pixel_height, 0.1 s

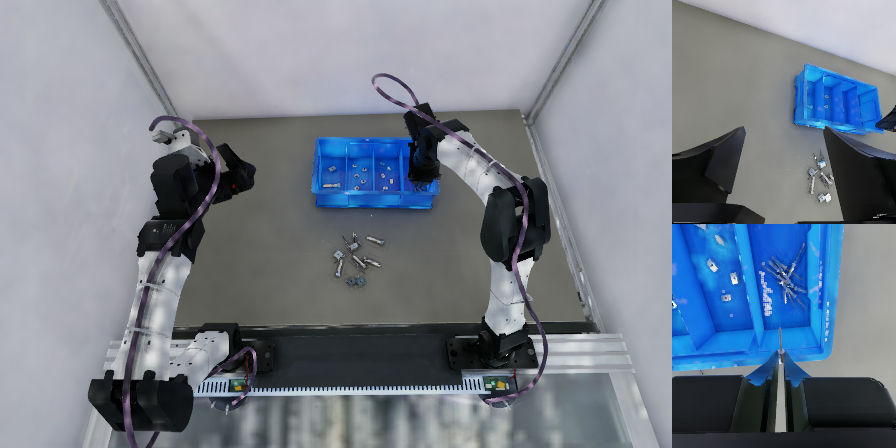R 188 839 576, 5 92 38, 99 -1 -11, 4. L -250 651 480, 13 37 92, 92 -39 3, 84. Camera 952, -4 88 47, 100 4 0

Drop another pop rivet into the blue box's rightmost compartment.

R419171090508511498496 L232173300500500500501
